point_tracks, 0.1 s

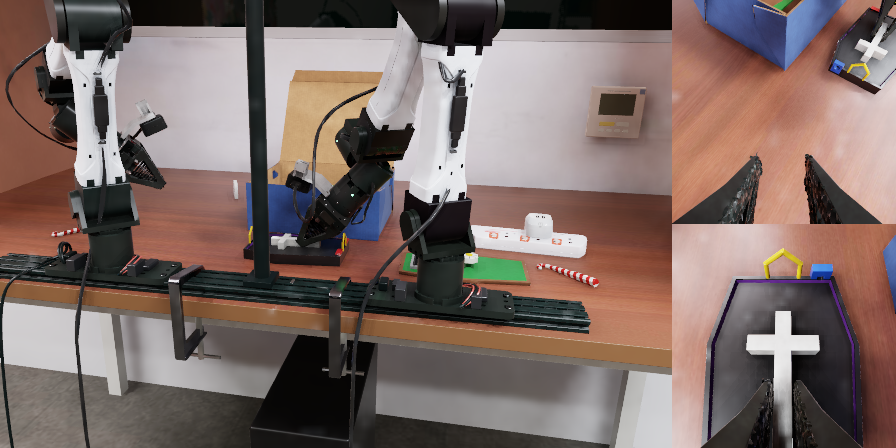R -55 25 1015, -67 65 35, 20 -30 93, 11. L -326 -80 1056, 69 57 44, 35 27 -90, 27. Camera 367, 1 -95 -31
0: (351.3, 192.3, 0.973)
1: (302.4, 241.2, 1.000)
2: (306.8, 235.6, 1.029)
10: (99.5, 138.4, 1.003)
11: (158.0, 182.9, 1.035)
12: (156.2, 177.6, 1.077)

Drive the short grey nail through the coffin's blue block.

0: (352.6, 194.2, 0.974)
1: (306.8, 243.5, 1.010)
2: (309.9, 239.7, 1.028)
10: (90.9, 138.1, 1.027)
11: (145.4, 185.0, 1.059)
12: (144.5, 179.1, 1.102)
